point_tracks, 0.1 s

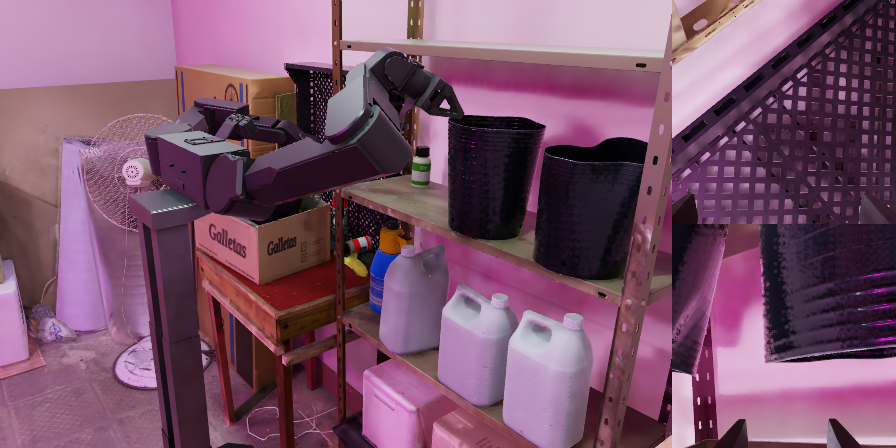R 240 -228 1153, 81 45 38, -20 -41 89, 32. L 22 -179 1824, 80 37 47, -59 56 58, 66. Camera 848, 0 -94 -34
0: (409.7, 79.1, 1.107)
1: (459.9, 114.4, 1.130)
2: (450.1, 108.5, 1.176)
10: (311.9, 151.8, 1.768)
11: (334.8, 176.0, 1.849)
12: (351.1, 159.4, 1.799)

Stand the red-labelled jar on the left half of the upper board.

0: (409.7, 79.1, 1.108)
1: (460.3, 114.7, 1.128)
2: (449.7, 108.4, 1.178)
10: (310.0, 161.8, 1.782)
11: (329.9, 186.8, 1.868)
12: (345.7, 165.9, 1.843)
